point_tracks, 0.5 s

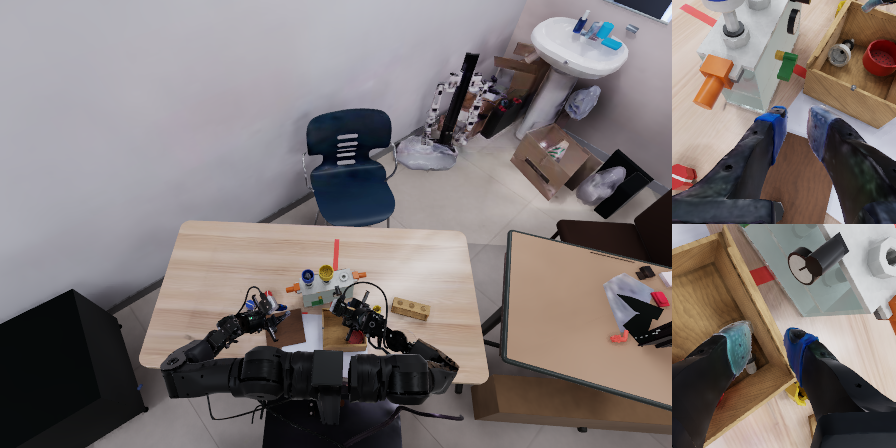R 36 287 1236, -36 0 93, 41 -90 16, 22. L -159 280 1190, 75 -12 65, 52 72 -46, 13. Camera 1321, 1 -54 -84
0: (362.2, 318.2, 1.124)
1: (344.3, 315.5, 1.232)
2: (349.3, 303.8, 1.239)
10: (253.5, 321.4, 1.112)
11: (289.0, 314.7, 1.183)
12: (284.4, 306.3, 1.198)

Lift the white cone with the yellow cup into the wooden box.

0: (356.6, 317.8, 1.148)
1: (332.0, 298.8, 1.232)
2: (342.0, 291.3, 1.240)
10: (253.6, 321.4, 1.112)
11: (289.1, 314.7, 1.183)
12: (284.4, 306.3, 1.198)
